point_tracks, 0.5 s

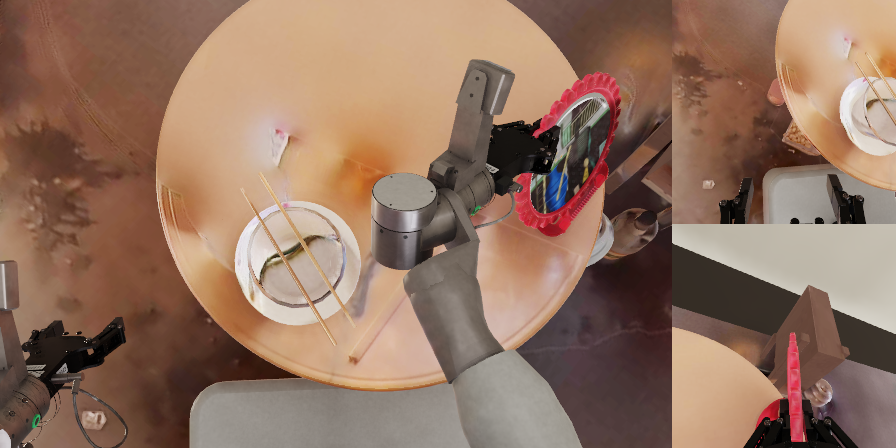R 254 -112 1050, 70 -43 56, 71 47 -53, 11. L -285 120 996, 18 -35 92, 97 -7 -22, 69. Camera 1199, 0 -22 -98
0: (486.0, 170.5, 0.982)
1: (535.8, 125.6, 1.058)
2: (557.4, 136.2, 1.042)
10: (34.0, 383.5, 0.885)
11: (122.2, 327.2, 0.986)
12: (51.0, 330.6, 1.005)

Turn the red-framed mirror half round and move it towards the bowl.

0: (484.6, 174.3, 0.981)
1: (535.9, 129.8, 1.056)
2: (554.5, 138.9, 1.042)
10: (34.1, 383.5, 0.885)
11: (122.3, 327.2, 0.986)
12: (51.1, 330.6, 1.005)
